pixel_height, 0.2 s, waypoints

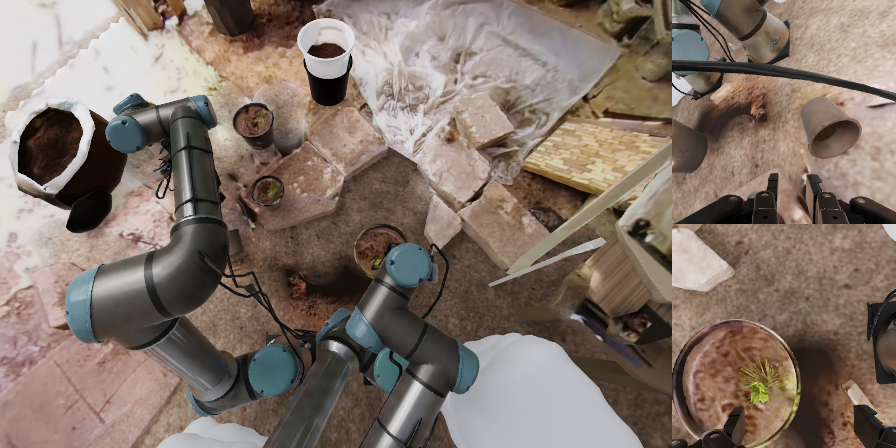R 131 860 122, 2 100 8, -8 8 -99, 87. L -345 892 350, 49 72 -49, -83 56 0, 26. Camera 1095, 0 96 29, 100 0 0

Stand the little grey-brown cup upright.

R386275235500500500501 L217202188485502496501
